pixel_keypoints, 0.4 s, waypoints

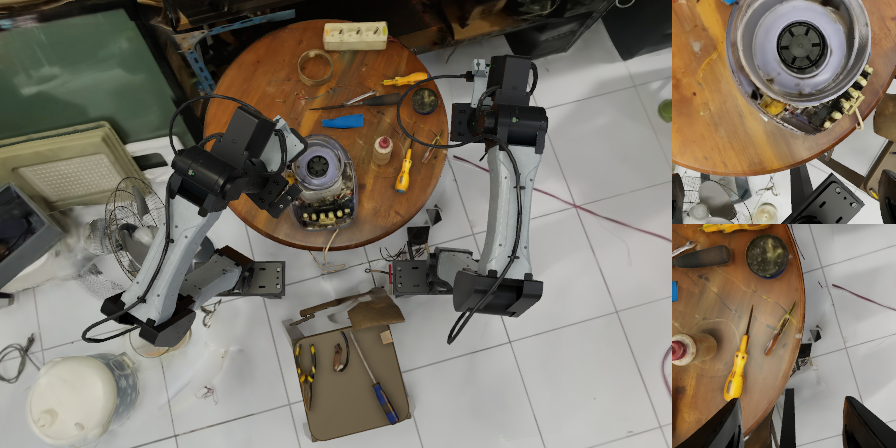R 253 -194 908, -2 -23 97, 100 1 2, 51. L -114 -87 866, 25 -8 96, 71 70 -12, 98. Camera 1104, 0 -19 -98

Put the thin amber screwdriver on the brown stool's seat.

R614358643595359630620374625 L356361481415363487350343477
